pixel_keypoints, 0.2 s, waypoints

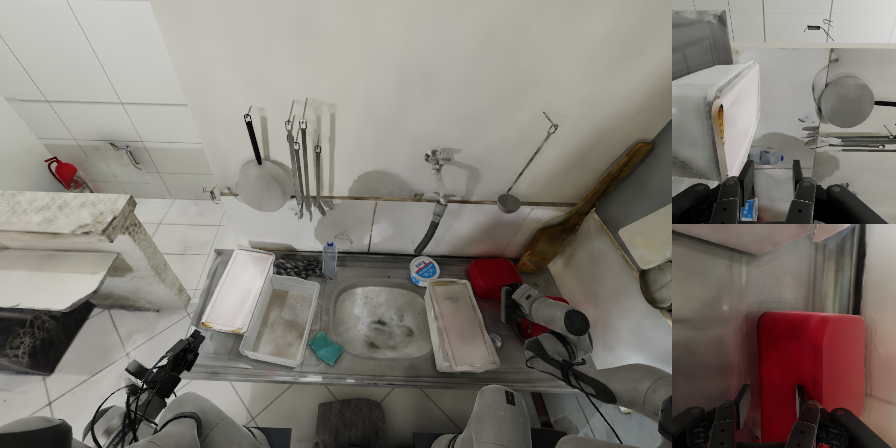R 655 283 1213, -4 2 100, 2 -100 2, 47. L -426 349 967, 42 -69 59, 1 -65 -76, 40. Camera 1162, 1 -65 -76

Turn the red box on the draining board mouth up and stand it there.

R684617514663616516666585508 L335723500359661496367673504
